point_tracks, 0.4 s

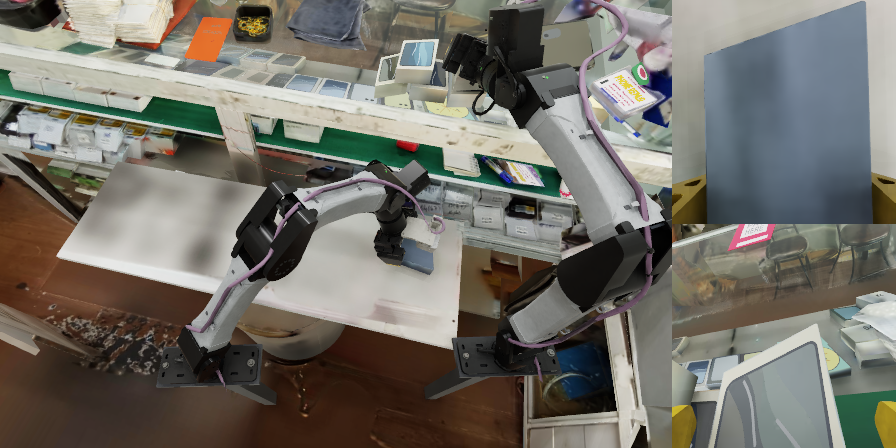R 272 -305 704, 11 -55 83, 94 32 8, 88. L 158 54 896, 34 58 74, -37 81 -46, 68. Camera 849, -1 -50 -87
0: (497.4, 74.8, 0.604)
1: (455.0, 50.5, 0.699)
2: (507.8, 71.0, 0.708)
10: (390.4, 216.5, 0.807)
11: (396.6, 262.3, 0.875)
12: (407.5, 231.5, 0.916)

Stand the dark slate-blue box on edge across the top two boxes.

0: (503.6, 73.7, 0.602)
1: (452.5, 48.6, 0.692)
2: (501.9, 77.1, 0.719)
10: (385.8, 227.9, 0.702)
11: (405.7, 264.3, 0.785)
12: (414.8, 232.5, 0.801)
